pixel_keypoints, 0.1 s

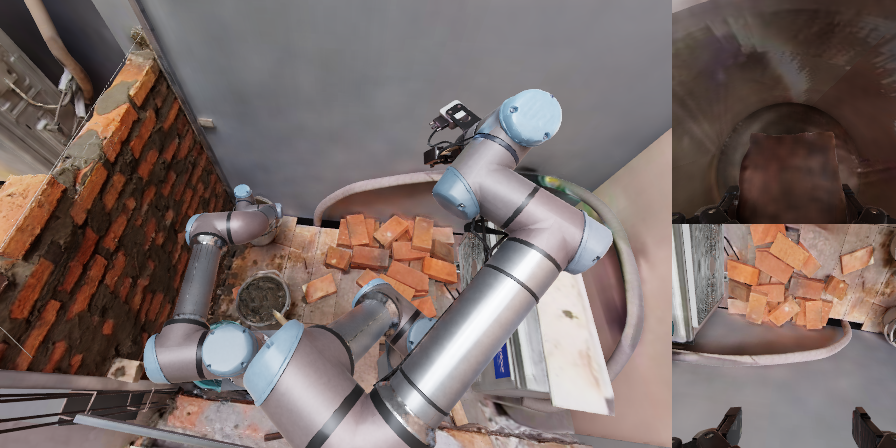R 269 -147 733, 1 -1 100, -100 4 1, 88. L -436 -1 1734, 1 49 87, -55 73 -41, 80. Camera 1615, -1 -49 -87

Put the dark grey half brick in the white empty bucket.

L417484502419507507426494497
